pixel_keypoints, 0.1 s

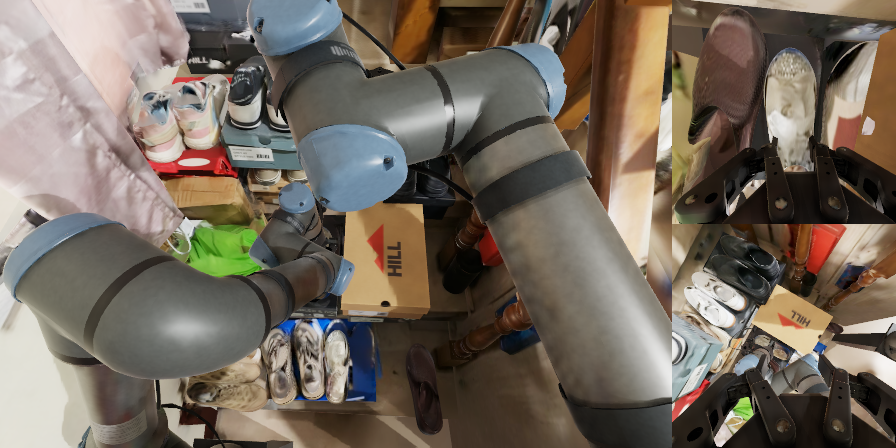R 27 -69 562, 21 33 92, 46 80 -39, 69. L -53 95 1012, 11 50 86, 99 -6 -10, 38. Camera 1355, -2 -50 -87

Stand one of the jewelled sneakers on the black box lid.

R501377500505410498528466502 L476521508486547510479548506
